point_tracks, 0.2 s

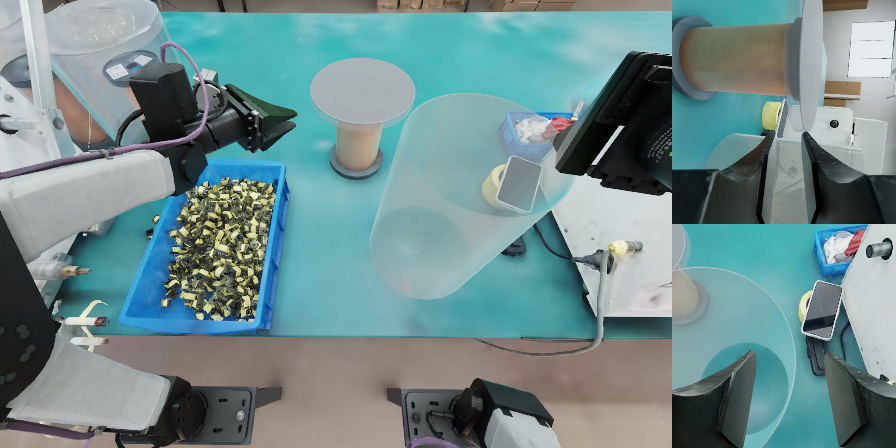R 284 -92 301, 22 -61 76, 97 19 -13, 56. L -90 -194 504, 64 -53 56, 26 -53 -81, 21. Camera 558, -1 -49 -87
0: (673.6, 199.6, 0.209)
1: (557.3, 135.5, 0.306)
2: (632.6, 145.9, 0.296)
10: (231.9, 142.5, 0.438)
11: (288.5, 109.0, 0.488)
12: (286.0, 127.6, 0.521)

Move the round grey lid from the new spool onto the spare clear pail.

0: (678.7, 198.2, 0.206)
1: (568.9, 123.0, 0.294)
2: (647.4, 135.1, 0.284)
10: (239.0, 141.8, 0.445)
11: (295.8, 105.1, 0.484)
12: (295.2, 123.9, 0.518)
